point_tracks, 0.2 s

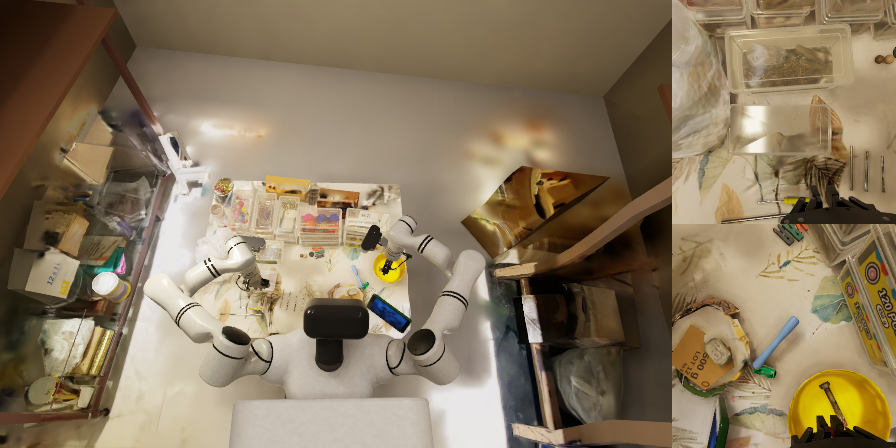R 188 161 1361, -2 46 89, 44 -79 42, 10. L -272 222 1297, -2 46 89, 99 11 -4, 13. Camera 1365, 2 -46 -89
0: (392.1, 255.4, 1.254)
1: (385.4, 271.3, 1.355)
2: (388.5, 264.5, 1.367)
10: (252.3, 275.7, 1.190)
11: (263.2, 287.8, 1.296)
12: (253.9, 286.6, 1.298)

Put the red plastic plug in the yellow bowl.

0: (394.2, 257.7, 1.278)
1: (388.1, 272.1, 1.380)
2: (389.8, 267.4, 1.389)
